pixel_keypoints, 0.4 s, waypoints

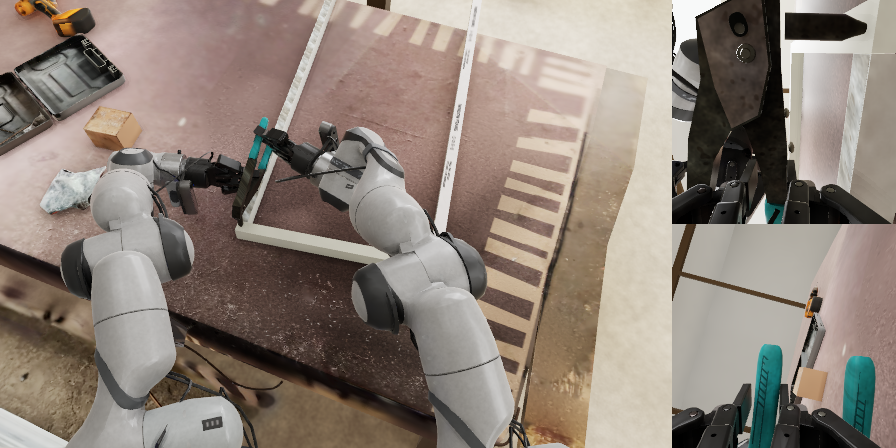R -184 -222 1380, -82 -49 28, 11 34 93, 27. L -204 -115 1395, 100 9 2, -6 52 85, 28. Camera 1220, 0 -53 -85

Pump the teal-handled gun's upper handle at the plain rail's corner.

R465397507424357505430373510 L372425500420435492419428509
